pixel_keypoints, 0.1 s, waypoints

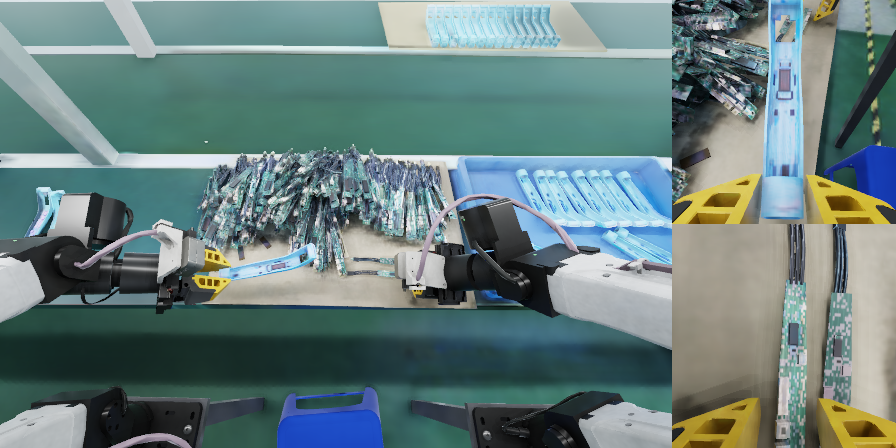R 152 99 561, -50 20 85, 2 -97 24, 27. L -183 80 475, 84 10 53, 20 85 -48, 20. Camera 559, -1 -49 -87

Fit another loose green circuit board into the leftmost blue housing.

R633576516580596516579564514 L298574498388587507387562495
